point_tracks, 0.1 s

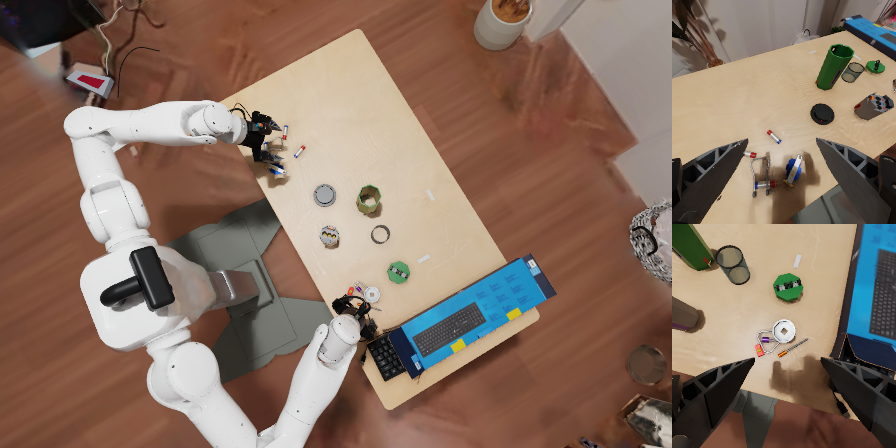R 71 264 1266, 30 -10 95, 71 69 -15, 83. L -173 -245 1276, 62 6 78, 7 99 -14, 83. Camera 1407, 0 -14 -99
0: (348.9, 324.4, 1.152)
1: (347.4, 299.1, 1.274)
2: (371.9, 323.6, 1.258)
10: (248.5, 134.6, 1.183)
11: (280.2, 160.1, 1.269)
12: (278.5, 127.5, 1.283)

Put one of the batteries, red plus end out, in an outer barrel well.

0: (352.8, 317.1, 1.163)
1: (346.1, 295.0, 1.287)
2: (370.3, 319.0, 1.276)
10: (247.3, 134.5, 1.198)
11: (274.7, 160.8, 1.294)
12: (272.8, 129.0, 1.309)
